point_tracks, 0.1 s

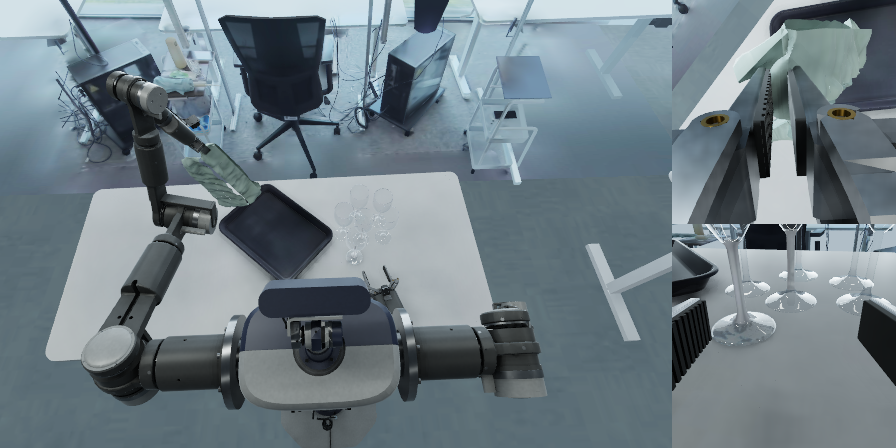R 141 171 1332, -29 -75 60, 96 -24 16, 74. L -390 -223 1046, 13 16 98, 72 66 -21, 8. Camera 1313, 0 -48 -88
0: (385.4, 297.5, 1.260)
1: (361.7, 272.8, 1.324)
2: (385.3, 266.3, 1.340)
10: (180.6, 131.0, 0.929)
11: (206.5, 151.1, 1.043)
12: (200.3, 145.2, 1.049)

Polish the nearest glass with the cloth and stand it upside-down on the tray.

0: (381.3, 292.8, 1.272)
1: (353.8, 271.7, 1.324)
2: (375.7, 261.3, 1.345)
10: (180.6, 131.0, 0.929)
11: (205.6, 150.3, 1.044)
12: (201.3, 146.1, 1.048)
